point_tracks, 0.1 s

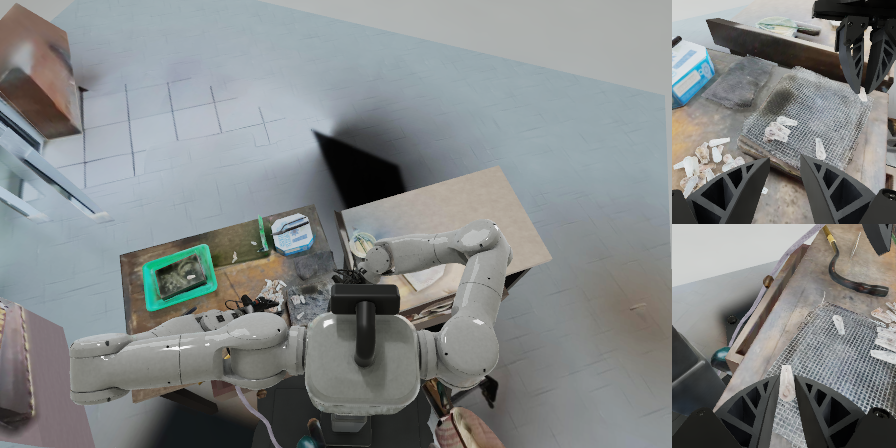R -7 277 1321, -60 70 38, -63 -71 31, 12. L -178 261 1278, 56 -8 82, 65 66 -38, 33. Camera 1347, 0 -50 -87
0: (357.2, 286.2, 1.275)
1: (337.0, 314.4, 1.316)
2: (330.7, 306.7, 1.325)
10: (250.0, 318.7, 1.179)
11: (283.6, 314.7, 1.268)
12: (273.4, 302.1, 1.288)

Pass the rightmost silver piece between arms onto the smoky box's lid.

0: (345.9, 272.2, 1.261)
1: (326.6, 301.5, 1.302)
2: (320.9, 294.6, 1.312)
10: (255.5, 314.5, 1.184)
11: (288.7, 310.9, 1.273)
12: (278.3, 298.2, 1.293)
